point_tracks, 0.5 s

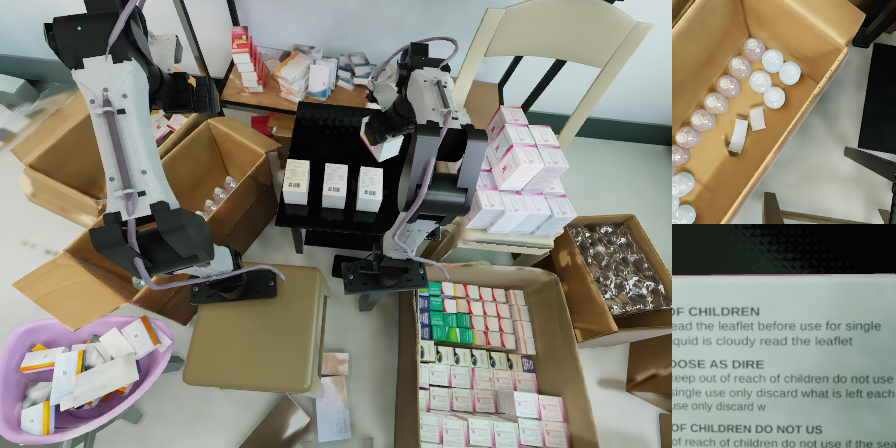R 120 -224 813, -22 18 96, 87 -40 28, 54. L -294 -224 611, -6 -7 100, 100 -7 6, 94. Camera 790, 4 -41 -91
0: (403.4, 110.5, 0.698)
1: (371.0, 140.0, 0.803)
2: (395.5, 130.4, 0.823)
10: (148.3, 82.2, 0.491)
11: (211.8, 104.4, 0.614)
12: (150.2, 107.2, 0.608)

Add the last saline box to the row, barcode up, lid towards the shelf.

0: (424.2, 127.6, 0.647)
1: (397.7, 149.5, 0.763)
2: (411.0, 147.7, 0.768)
10: (148.3, 82.2, 0.491)
11: (211.8, 104.3, 0.614)
12: (150.2, 107.2, 0.608)
